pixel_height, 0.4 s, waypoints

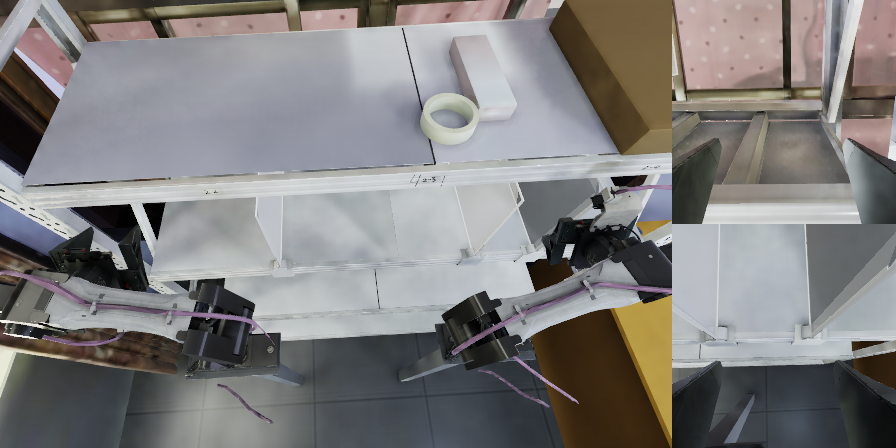R 463 635 300, 2 51 86, 100 -9 3, 78. L -441 573 284, -6 55 84, -100 -1 -6, 87. Camera 884, -2 88 47, 100 2 0

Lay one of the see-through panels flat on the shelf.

R530228262518499508494
